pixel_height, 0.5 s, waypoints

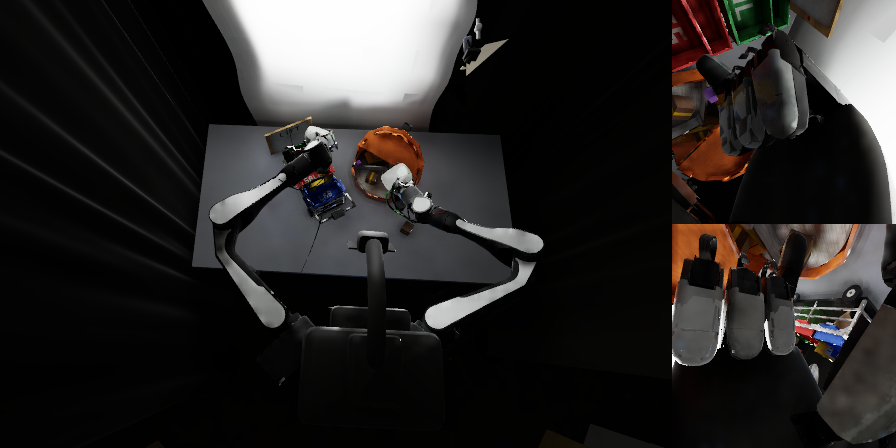R 229 1101 477, -14 99 -5, 30 0 -95, 58, tips 29 117 76, 32 35 83, 25 75 10, 40 75 -2, 55 74 -17. L -38 1022 547, 41 88 -25, -1 27 96, 35, tips 34 -104 70, 35 -44 72, 16 -73 11, 30 -72 -4, 44 -72 -18. Camera 1192, 1 95 31, 100 -2 0

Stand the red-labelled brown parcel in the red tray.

R383171104519430478508i500500500 L320165169500500500506t500500500i500499500
